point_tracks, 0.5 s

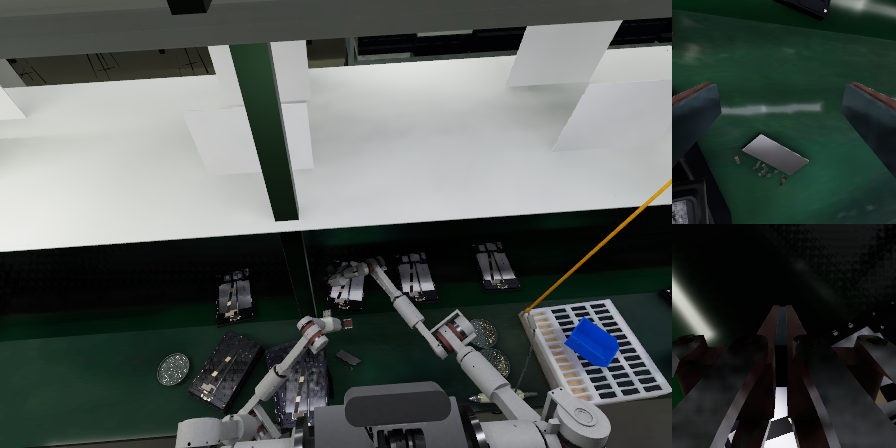R -43 241 1492, -43 26 86, 59 -64 49, 0. L 12 386 1295, 33 31 89, 93 -26 -25, 78. Camera 1355, -3 -63 -78
0: (338.3, 276.6, 1.389)
1: (324.6, 281.9, 1.487)
2: (327.4, 278.5, 1.497)
10: (328.1, 326.4, 1.188)
11: (351.7, 325.3, 1.283)
12: (327.1, 330.2, 1.308)

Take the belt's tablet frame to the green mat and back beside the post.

0: (338.7, 277.3, 1.393)
1: (324.9, 282.7, 1.492)
2: (327.8, 279.3, 1.502)
10: (328.1, 326.4, 1.188)
11: (351.8, 325.3, 1.283)
12: (327.1, 330.2, 1.308)
